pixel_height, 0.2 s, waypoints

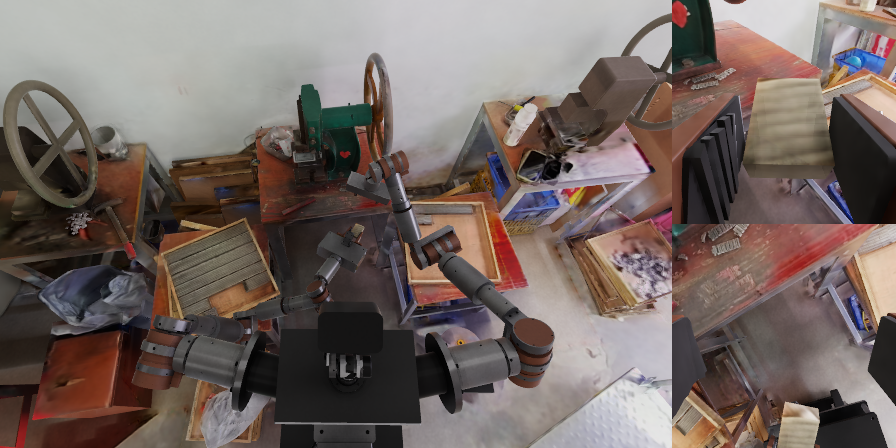R 110 1069 683, 1 94 33, 93 11 -34, 71. L 68 1150 576, 45 35 82, 88 -1 -48, 34. Camera 1508, 0 88 47, 100 0 0

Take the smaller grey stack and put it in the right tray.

R361220372476514498501 L355234358500500500466
